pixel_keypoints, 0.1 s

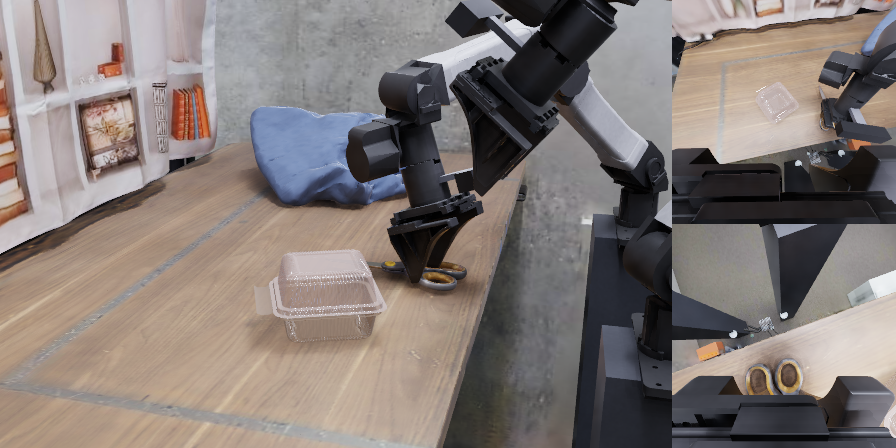R 121 64 1141, 28 96 7, -60 23 -77, 42. L 172 -51 877, -56 65 51, 45 -28 85, 74. Camera 419, -1 -95 -30

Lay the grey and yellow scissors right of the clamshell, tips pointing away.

R564447500590567486583573514 L737308500671414502646446498
